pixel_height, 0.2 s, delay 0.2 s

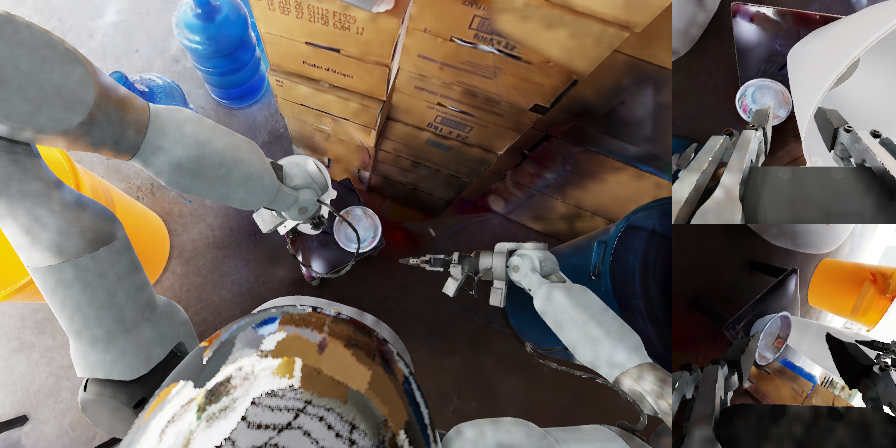R 194 884 150, -83 53 15, -55 -82 -14, 67. L -49 805 251, 10 98 15, -52 -8 85, 41. Camera 1228, 0 96 28, 100 0 0

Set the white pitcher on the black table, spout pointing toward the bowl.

R407261343500500500501 L316217431499500500501
